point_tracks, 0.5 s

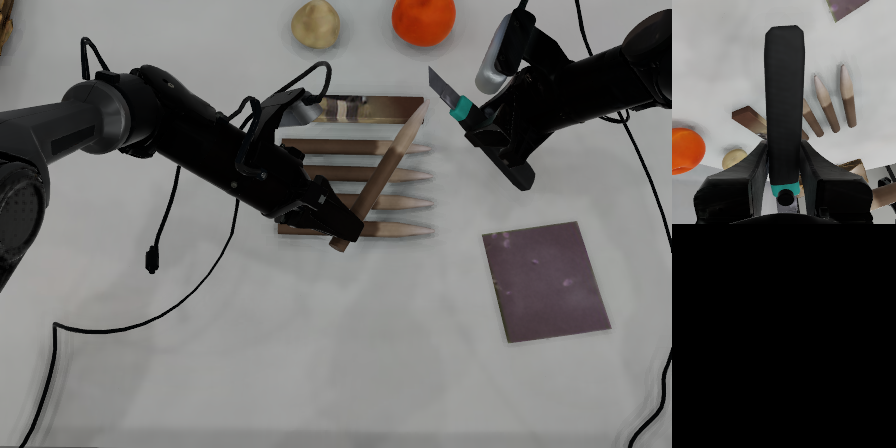R 160 -107 854, -58 16 80, -43 77 -47, 26. L 8 1 779, 79 46 40, -42 -8 91, 17. Camera 861, -1 -40 -92
0: (574.1, 92.6, 0.758)
1: (490.5, 110.6, 0.865)
2: (476.0, 140.3, 0.843)
10: (242.7, 165.6, 0.731)
11: (336.1, 223.5, 0.796)
12: (352.1, 226.5, 0.763)

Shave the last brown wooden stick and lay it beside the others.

0: (577.5, 111.1, 0.756)
1: (497.3, 141.6, 0.862)
2: (490.0, 153.9, 0.852)
10: (242.7, 167.1, 0.731)
11: (335.0, 224.4, 0.796)
12: (343.7, 228.2, 0.779)
